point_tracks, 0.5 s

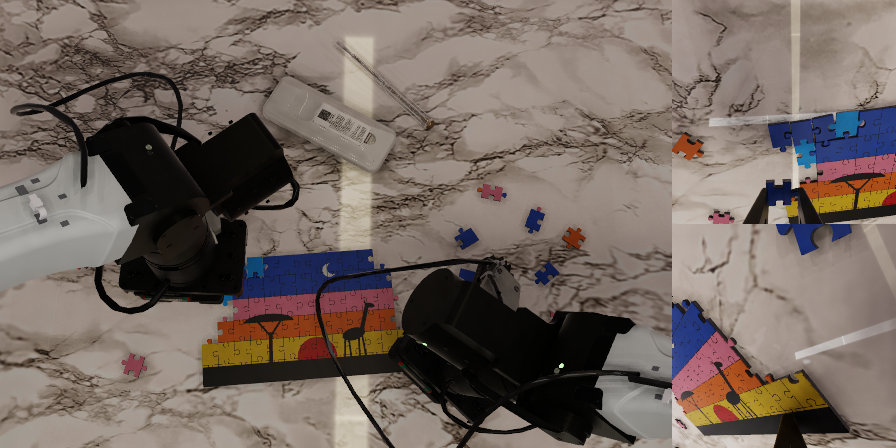R 66 123 849, -45 8 89, 68 67 28, 0. L -127 55 839, 1 34 94, 100 4 -2, 18. Camera 859, 2 -32 -95
0: (483.5, 362.3, 0.743)
1: (399.7, 349.1, 0.846)
2: (413.8, 362.6, 0.852)
10: (176.4, 242.0, 0.726)
11: (219.7, 284.1, 0.839)
12: (178.5, 282.5, 0.840)

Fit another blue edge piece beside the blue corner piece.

0: (487.8, 361.3, 0.747)
1: (409.1, 347.3, 0.853)
2: (423.2, 361.0, 0.858)
10: (184.3, 248.8, 0.742)
11: (225.8, 284.7, 0.856)
12: (187.7, 288.1, 0.855)
